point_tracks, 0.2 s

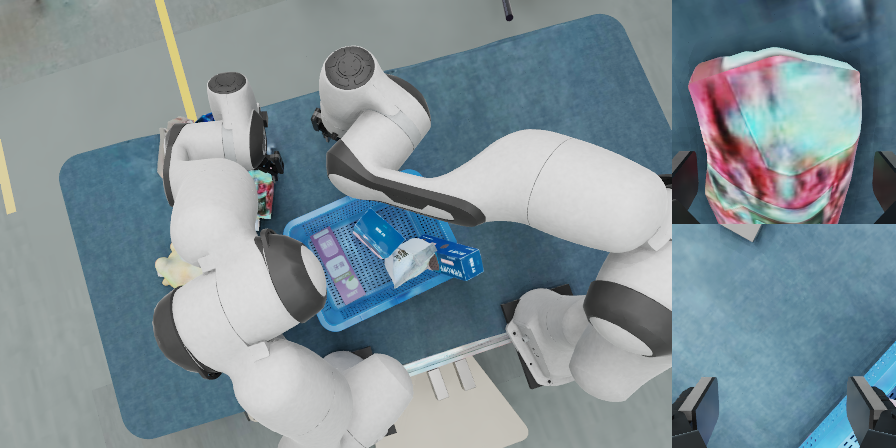R 18 -166 975, 0 15 99, 90 44 -7, 62. L -196 -109 1150, 1 45 89, 100 -2 0, 85. Camera 1158, 0 -14 -99
0: (346.1, 122.1, 0.857)
1: (327.0, 134.9, 0.978)
2: (362.5, 151.9, 0.973)
10: (246.9, 149.8, 1.043)
11: (277.0, 178.8, 1.150)
12: (234.0, 179.5, 1.150)

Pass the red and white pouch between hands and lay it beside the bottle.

0: (352.2, 117.9, 0.855)
1: (332.6, 130.6, 0.977)
2: (367.6, 148.8, 0.971)
10: (246.8, 151.0, 1.059)
11: (276.7, 178.6, 1.167)
12: (234.3, 179.7, 1.167)
